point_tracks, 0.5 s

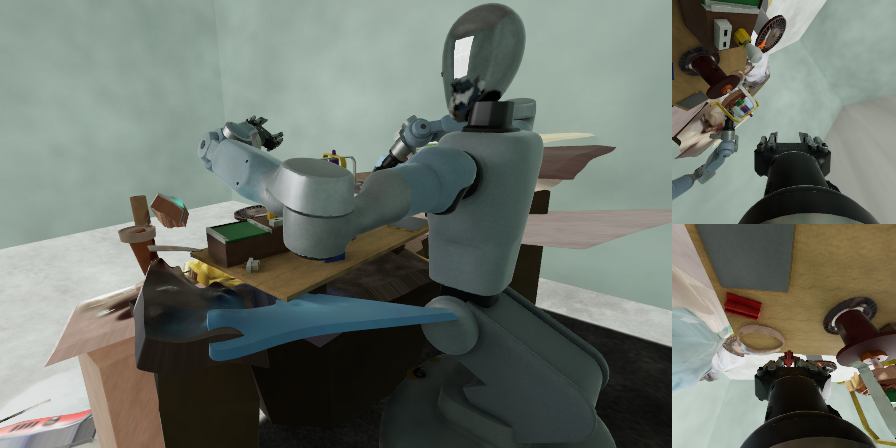R 117 -143 1453, -57 56 60, -57 24 -78, 20. L -171 -264 1022, 18 -41 90, -78 -62 -12, 51. Camera 1052, -1 -96 -29
0: (386.2, 166.9, 1.382)
1: (368.6, 186.2, 1.469)
2: (363.4, 187.9, 1.438)
10: (257.2, 136.1, 0.915)
11: (263.2, 119.1, 1.018)
12: (283.8, 135.9, 1.027)

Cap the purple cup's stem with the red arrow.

0: (375.8, 135.9, 1.313)
1: (359.9, 156.3, 1.408)
2: (356.1, 156.9, 1.395)
